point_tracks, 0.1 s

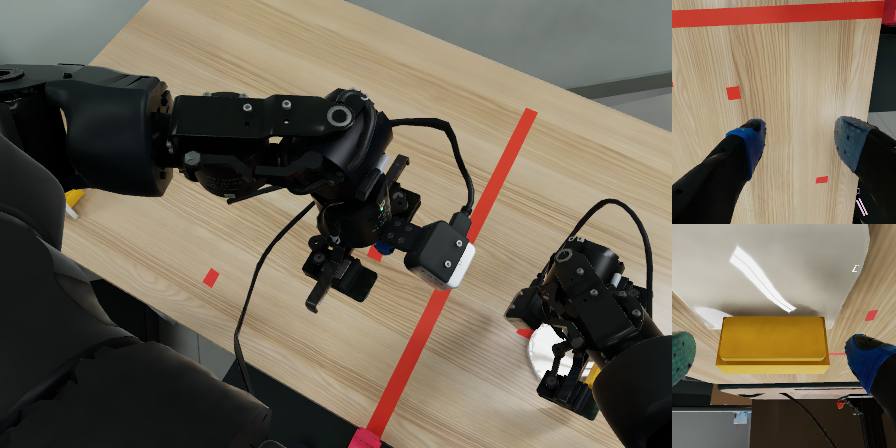R 321 176 634, 44 62 65, 58 -75 33, 94. L 36 45 533, 18 50 85, -51 79 -35, 44. Camera 675, 0 -41 -91
0: (590.6, 320.3, 0.556)
1: (582.9, 411.7, 0.615)
2: (621.6, 332.1, 0.653)
10: (353.2, 205.7, 0.431)
11: (355.8, 295.1, 0.521)
12: (386.6, 243.1, 0.544)

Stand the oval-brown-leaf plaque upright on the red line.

0: (589.6, 320.2, 0.557)
1: (588.7, 397.4, 0.622)
2: (613.8, 345.8, 0.647)
10: (353.0, 205.8, 0.431)
11: (355.7, 295.3, 0.521)
12: (386.6, 243.0, 0.544)
